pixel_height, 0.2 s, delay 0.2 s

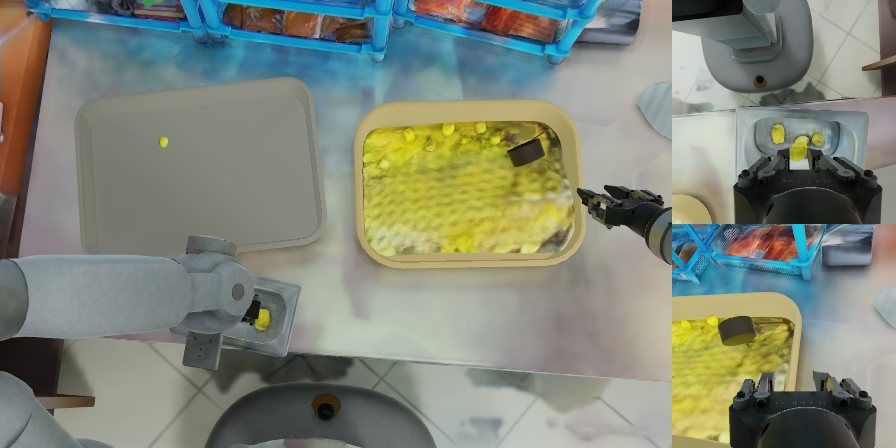R 399 1251 310, -27 81 52, 96 22 16, 46. L -149 1224 118, 0 100 0, -99 0 16, 21. Camera 1353, 0 98 20, 100 0 0

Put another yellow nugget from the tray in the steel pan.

R595190103500500500501 L235316123500501500496
